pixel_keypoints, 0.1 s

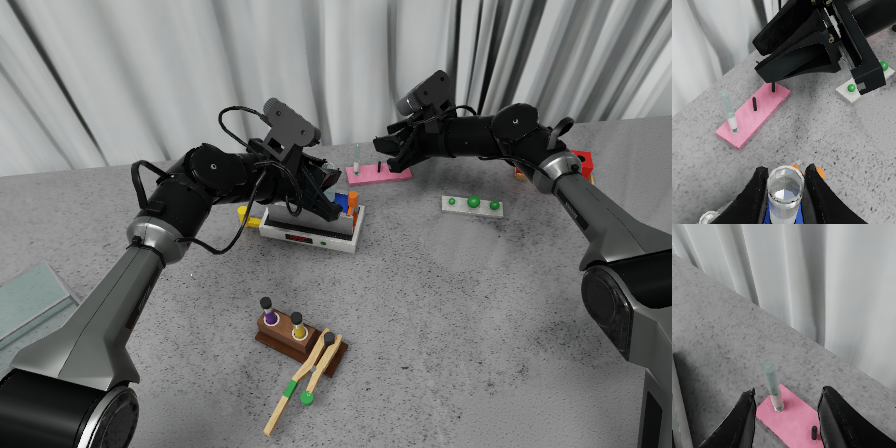R 85 -141 789, -71 -13 69, 62 -59 52, 30. L -14 -74 691, 63 -18 76, 69 58 -43, 17. Camera 657, 0 -60 -80

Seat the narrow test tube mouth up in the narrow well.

R617367489541378480554356479 L429436500495428505486417495
